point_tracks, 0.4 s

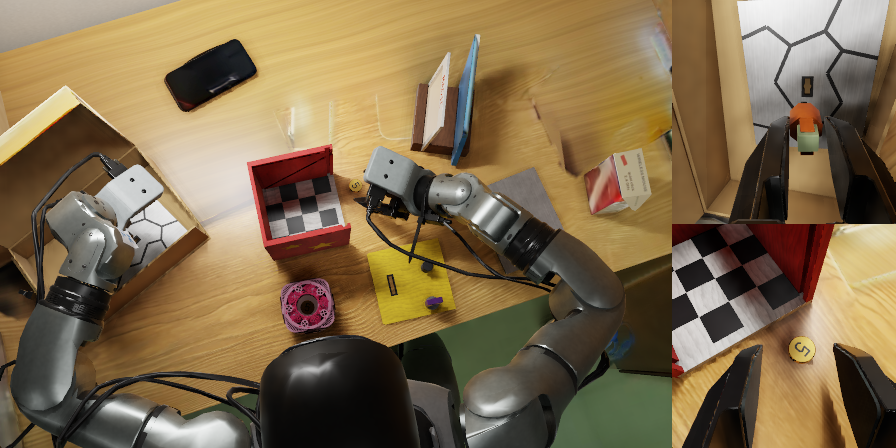R 42 -54 929, -72 -13 68, 34 -92 19, 37. L -293 14 877, -5 10 99, 72 70 -3, 17. Camera 942, 0 -19 -98
0: (434.9, 194.9, 0.848)
1: (358.8, 204.5, 0.924)
2: (372.2, 168.3, 0.935)
10: (90.0, 226.0, 0.758)
11: (128.7, 243.8, 0.877)
12: (109.3, 224.6, 0.878)

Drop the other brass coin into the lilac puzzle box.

0: (433.4, 194.8, 0.855)
1: (358.2, 202.9, 0.932)
2: (372.5, 166.6, 0.942)
10: (90.2, 226.0, 0.758)
11: (124.3, 239.4, 0.877)
12: (113.8, 229.0, 0.878)
